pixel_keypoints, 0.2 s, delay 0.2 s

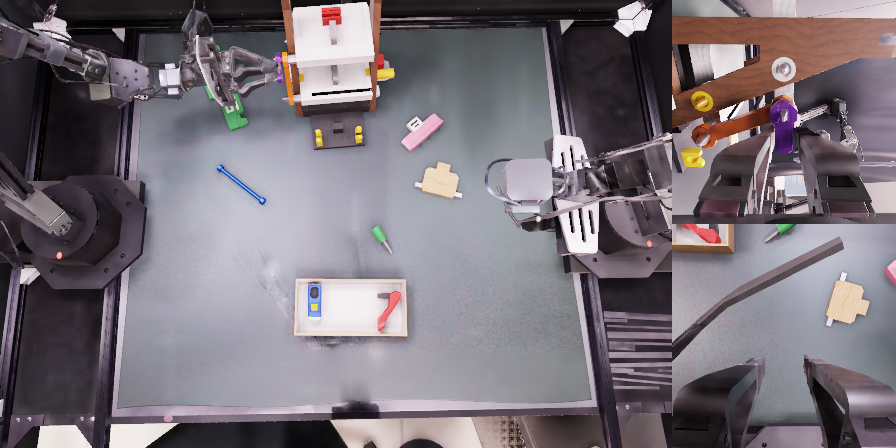R 264 -17 634, -34 20 92, -2 -98 21, 29. L -102 -253 727, 100 -9 2, 0 -21 -98, 14. Camera 802, 0 -21 -98

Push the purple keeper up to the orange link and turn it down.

R753448500683509499679456501 L370283501440269511442279491
